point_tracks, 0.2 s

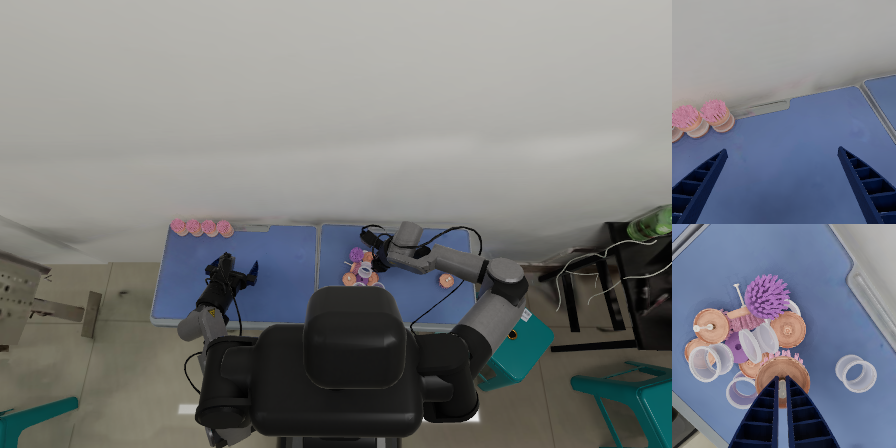R 153 131 1272, -15 22 96, 65 -71 27, 6. L -323 125 1219, 19 -55 81, 97 22 -8, 102. Camera 1364, -1 -36 -93
0: (389.3, 256.3, 1.157)
1: (377.0, 263.6, 1.269)
2: (381.6, 258.2, 1.276)
10: (225.1, 285.4, 1.122)
11: (257.9, 265.0, 1.214)
12: (223.5, 256.9, 1.224)

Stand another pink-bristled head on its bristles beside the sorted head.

0: (400.6, 255.5, 1.157)
1: (387.9, 262.1, 1.270)
2: (391.4, 258.0, 1.276)
